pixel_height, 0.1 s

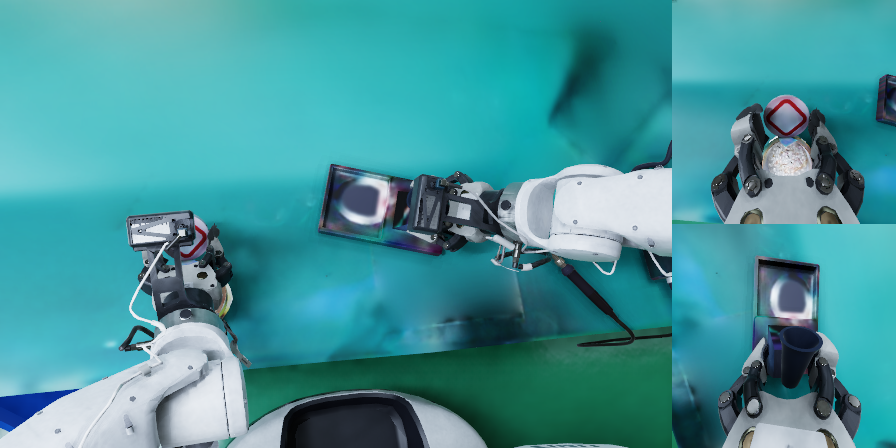R 210 831 264, -64 73 22, 14 -17 98, 55. L -102 793 204, -15 54 83, 99 2 17, 59. Camera 867, 11 95 28, 99 -11 0

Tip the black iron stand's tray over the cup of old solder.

R416211037500500500460 L184244082507500501489
